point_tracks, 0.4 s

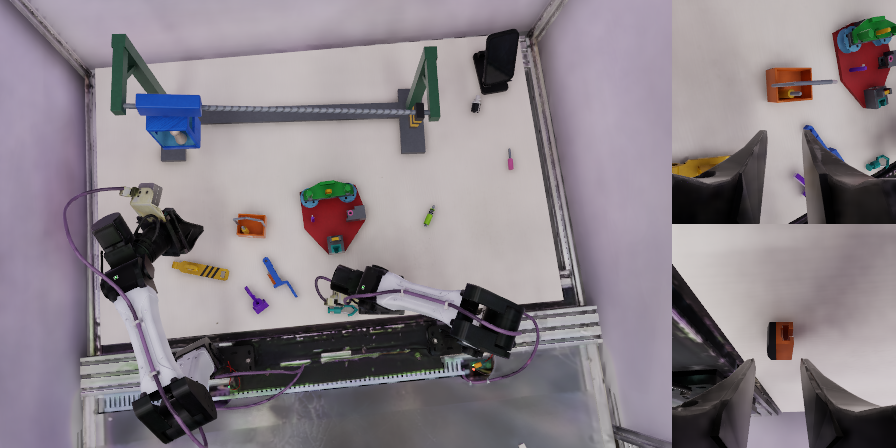R 148 172 1350, 17 19 97, 2 -98 18, 36. L -306 8 1223, 41 -54 73, 87 1 -48, 25. Camera 1391, 1 -19 -98
0: (395.4, 293.9, 1.234)
1: (399.2, 309.5, 1.345)
2: (399.3, 285.5, 1.355)
10: (156.1, 261.2, 1.136)
11: (200.2, 227.9, 1.212)
12: (184.3, 227.7, 1.234)

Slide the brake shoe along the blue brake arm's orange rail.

0: (393.1, 293.3, 1.253)
1: (396.4, 308.2, 1.364)
2: (396.6, 285.1, 1.374)
10: (156.1, 261.2, 1.135)
11: (200.2, 227.9, 1.212)
12: (184.2, 227.7, 1.234)
